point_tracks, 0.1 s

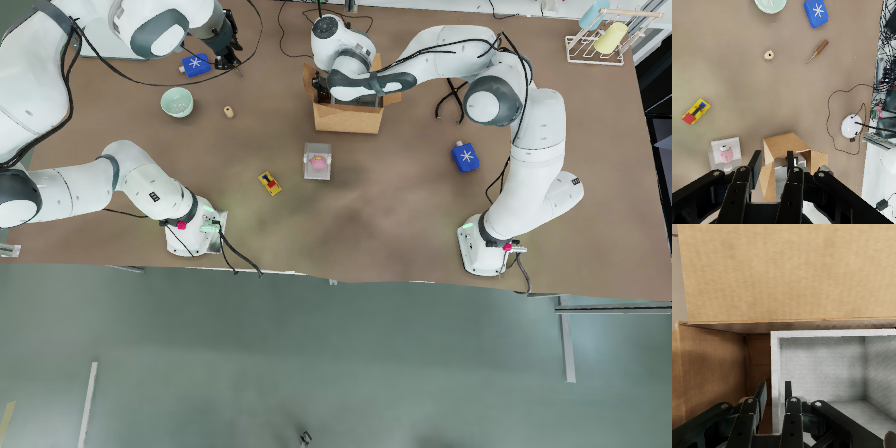R -12 -469 1231, 4 12 99, 100 6 -5, 24. L -257 -439 877, 10 -8 99, 10 -99 -9, 31. Camera 1201, 1 -26 -97
0: (330.6, 76.5, 1.112)
1: (326.6, 94.6, 1.232)
2: (338.6, 95.1, 1.230)
10: (215.8, 31.8, 0.758)
11: (237.4, 44.1, 0.875)
12: (235.8, 64.3, 0.879)

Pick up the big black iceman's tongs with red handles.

0: (331.1, 63.0, 1.045)
1: (327.0, 84.0, 1.165)
2: (339.7, 84.4, 1.162)
10: (215.9, 31.7, 0.758)
11: (237.4, 44.0, 0.875)
12: (235.9, 64.3, 0.879)
